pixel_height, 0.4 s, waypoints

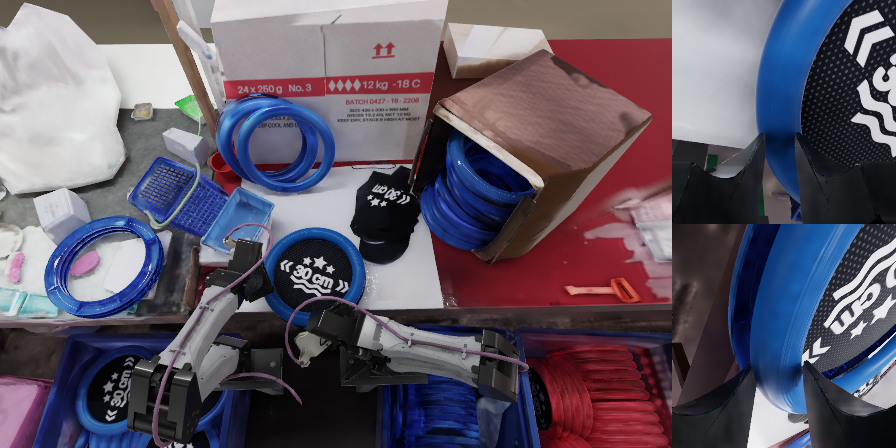R 18 947 250, -31 85 43, -47 -53 70, 34. L -186 942 307, 6 92 40, 91 -21 35, 22. Camera 995, 1 88 48, 100 -1 0

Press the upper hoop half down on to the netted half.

R341312043498501499523 L266291051499500499499
